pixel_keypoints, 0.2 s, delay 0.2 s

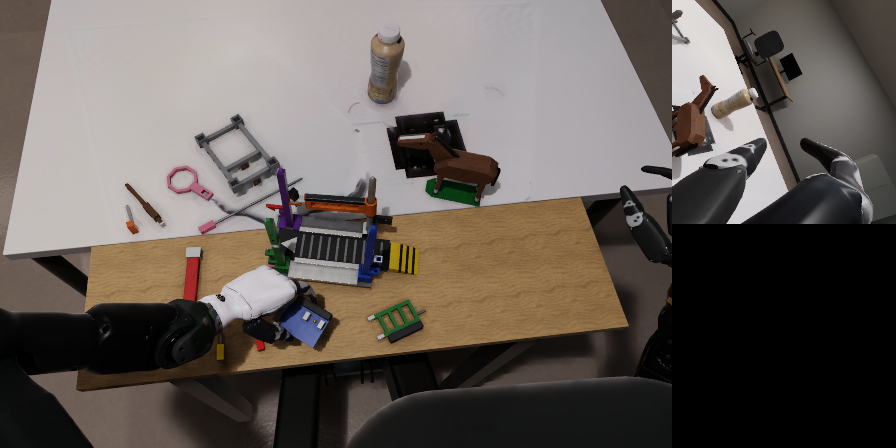R 380 -56 649, -59 -72 37, 36 -65 -67, 28, tips -1 91 171, -1 139 179, -14 100 120, -32 100 120, -50 102 118. L -56 150 817, 52 55 66, 53 -81 25, 59, tips -2 87 168, -7 157 175, 7 102 116, 26 106 115, 44 111 111. Camera 872, 0 -45 -90

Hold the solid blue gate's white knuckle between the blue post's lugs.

R869538500783455502813412498t500501500i500500500r500500500 L411600446473629439459657464i500500500
